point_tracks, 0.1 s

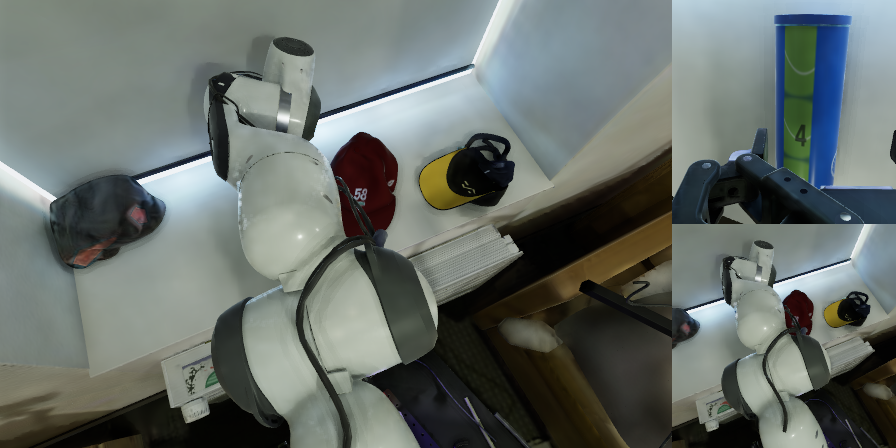R -159 -114 898, -27 52 81, 83 -31 47, 88. Camera 900, 0 -40 -92
0: (276.3, 140.9, 0.801)
1: (248.2, 182.0, 0.873)
2: (289.3, 170.6, 0.924)

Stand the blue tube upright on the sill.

0: (273.3, 151.6, 0.822)
1: (246.0, 190.9, 0.894)
2: (286.3, 179.3, 0.945)
